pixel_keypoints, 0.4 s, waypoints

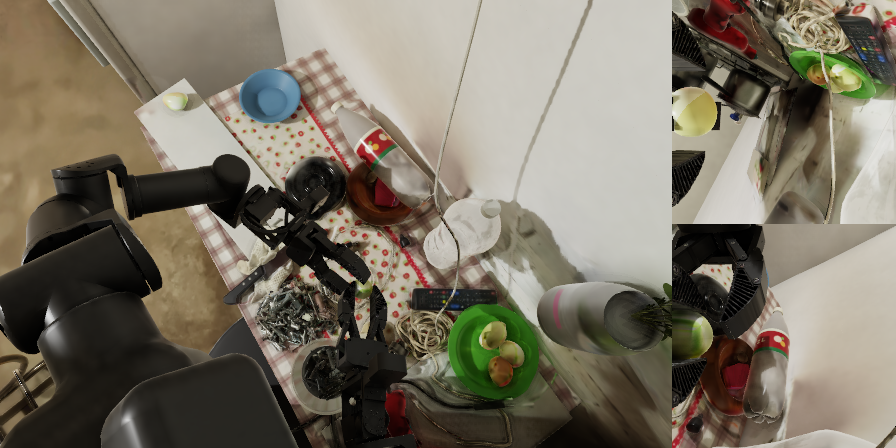R 52 130 838, 4 -81 58, 94 22 25, 37. L 42 121 845, 78 63 -6, 35 -50 -79, 66. Camera 1063, 0 -27 -96

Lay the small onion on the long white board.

R526689500522598506531600494 L482542497532594521524604475
